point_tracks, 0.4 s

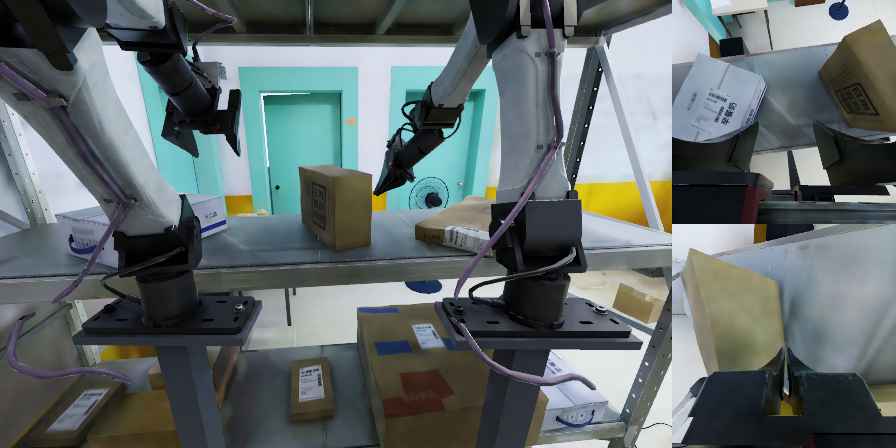R 111 -90 725, -62 51 60, 78 47 40, 3. L -248 -156 570, 6 30 95, 100 -1 -6, 87. Camera 241, -1 -95 -30
0: (414.2, 160.2, 0.653)
1: (375.1, 187.3, 0.721)
2: (381.4, 191.9, 0.730)
10: (181.4, 108.0, 0.456)
11: (241.2, 148.2, 0.567)
12: (191.1, 149.4, 0.574)

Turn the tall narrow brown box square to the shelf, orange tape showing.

0: (398.9, 168.0, 0.707)
1: (360.4, 191.4, 0.760)
2: (365.6, 196.3, 0.770)
